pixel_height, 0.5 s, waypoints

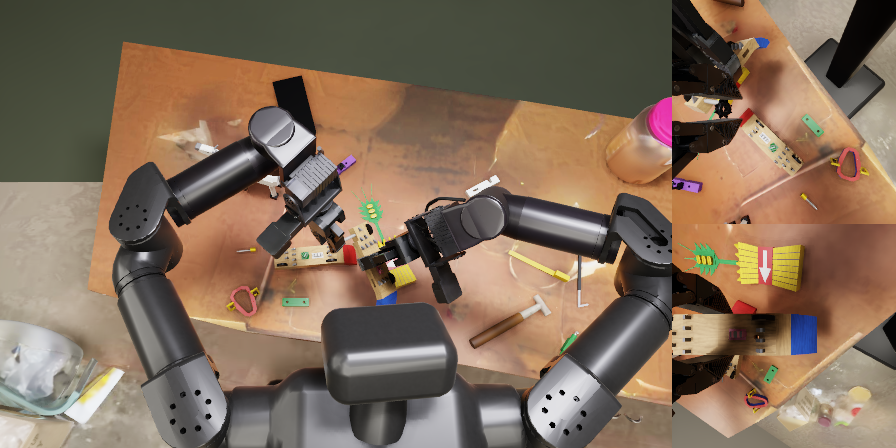R 86 1173 320, -52 85 3, -75 -43 -51, 46. L -3 1100 336, 14 98 -12, -72 18 67, 24. Camera 1315, 1 95 32, 100 -1 0

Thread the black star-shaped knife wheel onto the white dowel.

R370259142500500500454 L331247206503514495476
